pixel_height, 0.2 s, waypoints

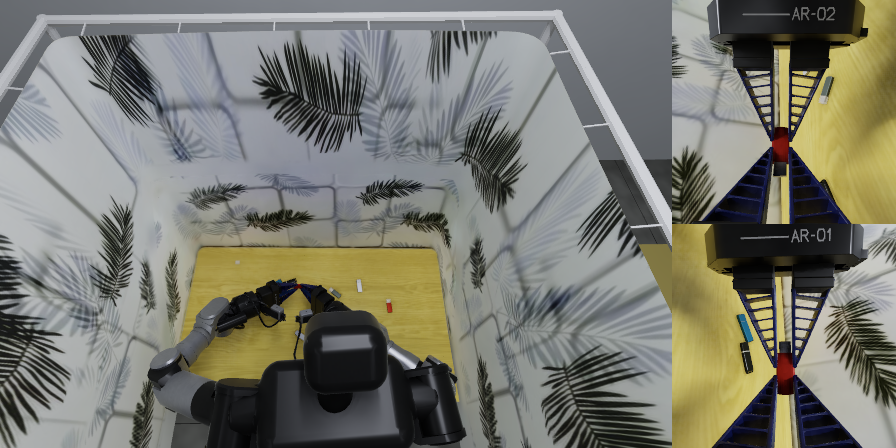R -127 1303 502, -74 30 60, 5 -87 49, 17. L -151 1301 502, 84 30 44, -5 87 -50, 17. Camera 1422, 0 86 51, 100 0 0

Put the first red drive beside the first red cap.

R302288120500500500483 L295287121500501500483
